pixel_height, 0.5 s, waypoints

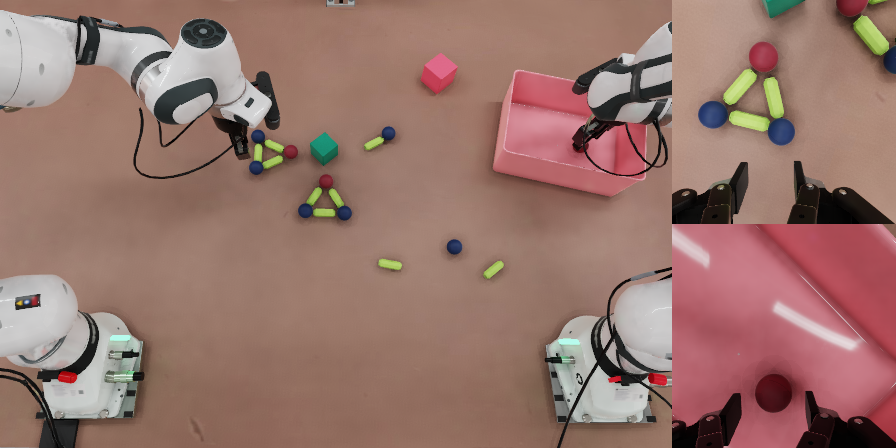R 603 979 594, 0 100 0, 86 0 51, 58. L -217 924 544, 0 100 0, 26 0 -96, 42. Camera 1032, 0 93 36, 100 0 0

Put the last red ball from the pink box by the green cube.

R581145031500499500501 L243148107500499500499
